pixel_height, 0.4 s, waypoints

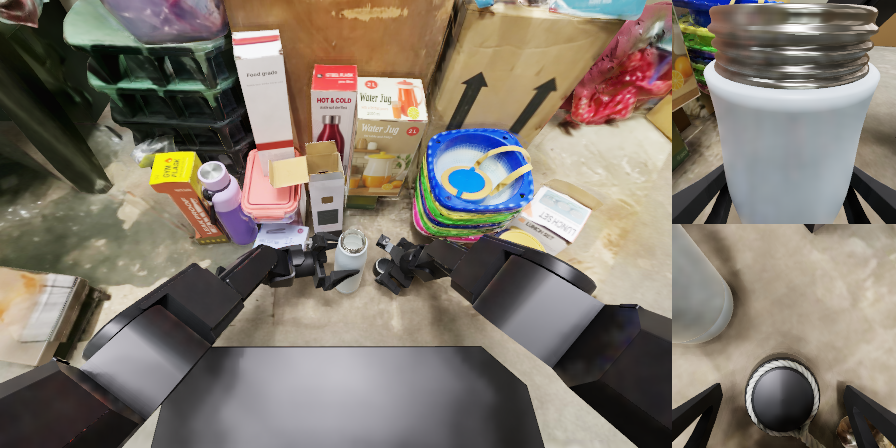R 145 774 319, -45 85 28, 52 -1 86, 94. L 37 637 286, 96 18 23, 24 0 -97, 73. Base. Camera 805, 1 86 51, 100 -1 0

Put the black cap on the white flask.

R385265034500501501501 L349257167500499500458 B500500500
